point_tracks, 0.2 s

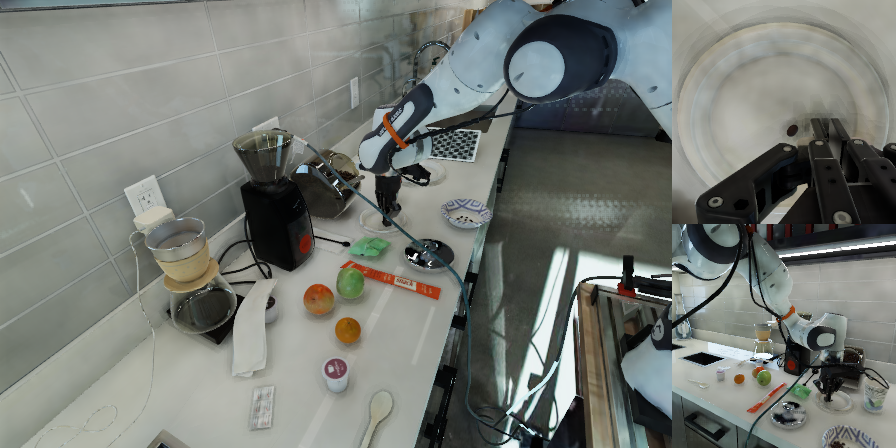R 156 -8 1044, 6 84 55, 31 50 -81, 10. Camera 593, -7 -84 -54
0: (388.0, 186.3, 0.979)
1: (385.1, 219.1, 1.057)
2: (389.3, 224.0, 1.032)

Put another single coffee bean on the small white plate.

0: (386.5, 185.1, 0.977)
1: (385.0, 218.7, 1.050)
2: (387.7, 222.0, 1.034)
